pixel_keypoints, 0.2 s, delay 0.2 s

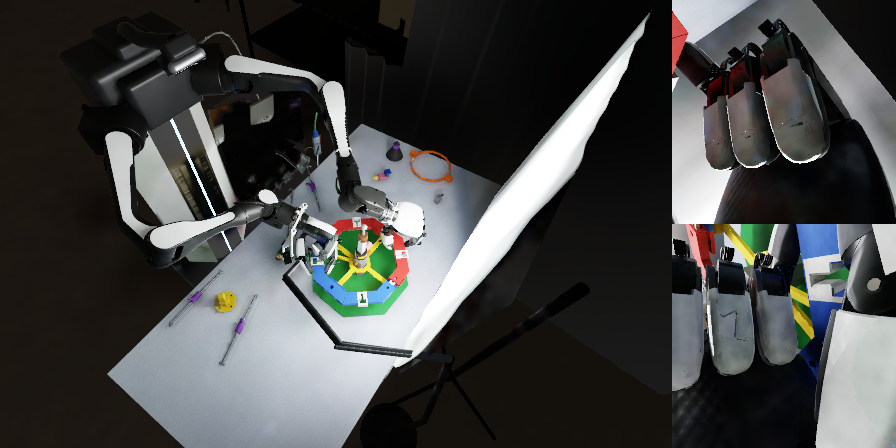R -49 131 1016, 1 89 46, -100 4 -5, 31, tips 39 96 68, 40 40 73, 23 74 8, 39 72 -5, 53 72 -17. L 185 61 1060, 4 88 46, 100 -7 4, 30, tips 30 -100 72, 31 -44 74, 20 -74 9, 32 -73 -5, 47 -73 -20. Camera 1024, 0 -54 -84

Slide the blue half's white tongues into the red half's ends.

R482513503488567503481568504t500500500i500500500 L564476501566531500559532501t500500500i500500500r500500500
